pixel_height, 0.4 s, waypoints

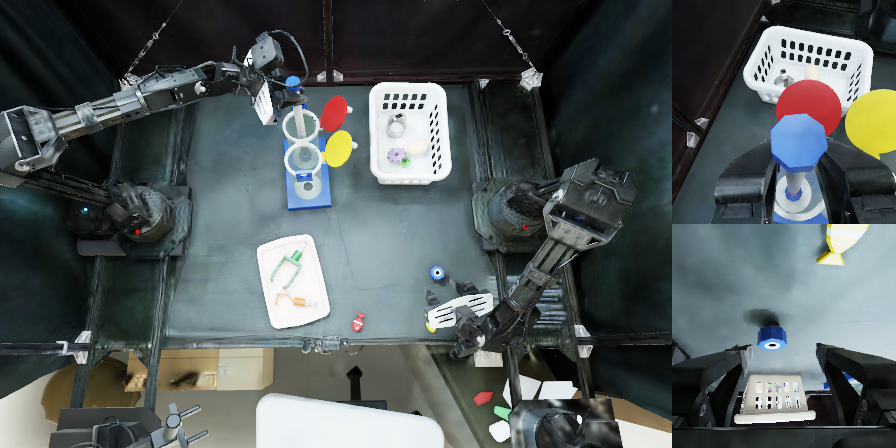R 249 966 136, -20 80 57, -96 -5 -27, 57. L -75 728 507, 81 52 27, 31 0 -95, 14. Camera 1021, 0 96 29, 100 0 0

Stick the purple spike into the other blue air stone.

R440287054500500500501 L298097274501498503486
